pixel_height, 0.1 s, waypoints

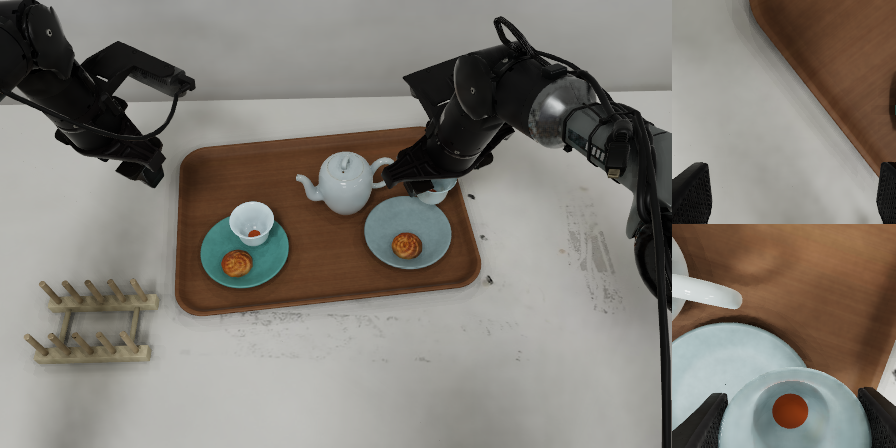R 111 588 464, -13 96 24, 89 1 45, 55. L -256 548 458, 12 98 17, 85 -1 -53, 72. Camera 672, -1 83 56, 100 2 0

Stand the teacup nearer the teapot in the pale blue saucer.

R409192064500492500495 L131163124501502500501
